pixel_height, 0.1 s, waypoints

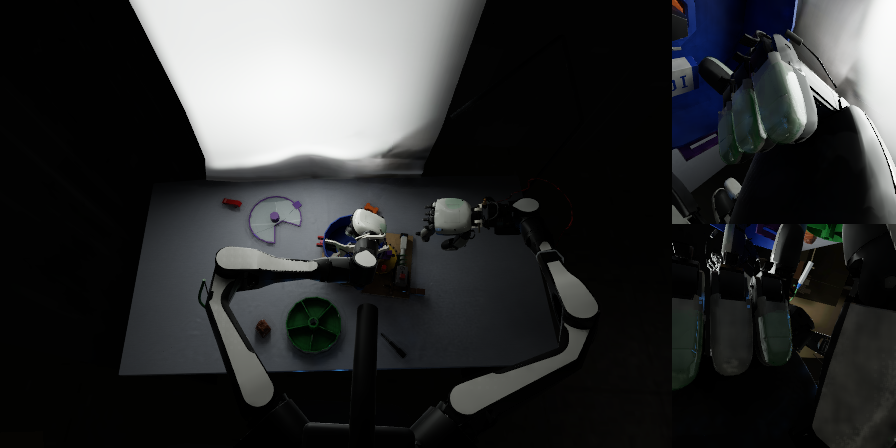R 264 1061 441, -34 74 -58, 93 20 -30, 35, tips 43 100 66, 49 44 74, 19 76 -1, 32 72 -13, 47 73 -29. L 75 1107 446, 12 99 -3, 15 1 99, 42, tips 11 -112 68, 20 -48 72, 9 -76 -4, 27 -74 -14, 44 -77 -30. Camera 1209, 0 91 42, 100 0 0

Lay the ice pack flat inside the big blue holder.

R435242148501500500505t500498500i500500500 L364244098498509494483t500499500i500500500l500500500
